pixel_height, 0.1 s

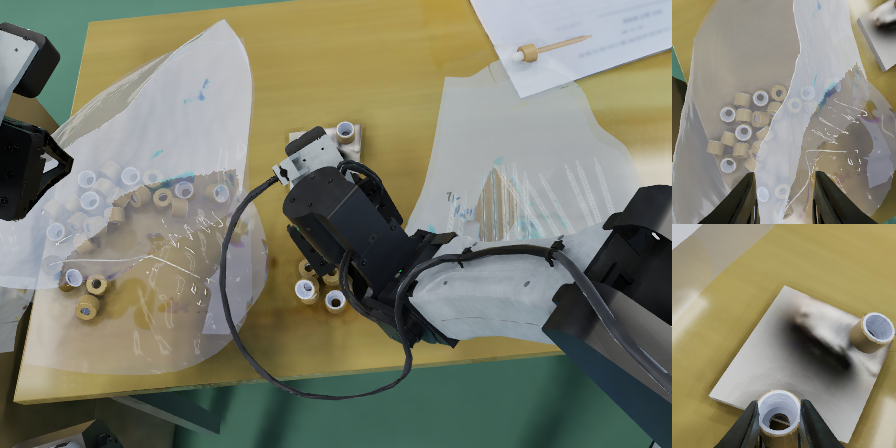R -48 670 311, -32 62 72, 85 -16 51, 20. L -271 490 265, 19 87 45, 93 -1 -38, 29. Camera 700, -5 92 38, 100 5 0

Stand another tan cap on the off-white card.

R312149055522515529494 L044158209500500500499
